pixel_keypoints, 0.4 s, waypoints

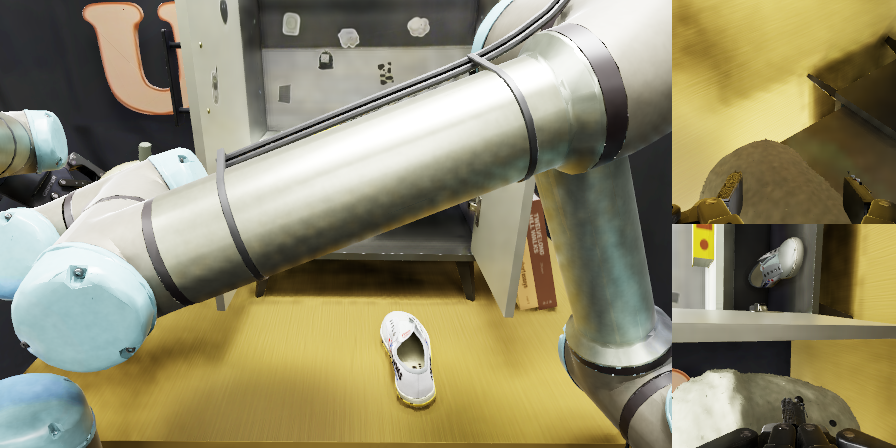R -258 14 693, 1 -3 100, 2 100 3, 0. L -370 -6 772, 65 48 59, 15 -84 52, 70. Camera 591, -2 -92 -40

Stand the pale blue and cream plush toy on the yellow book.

R300489354335478381335497381 L190403366285434391262512378
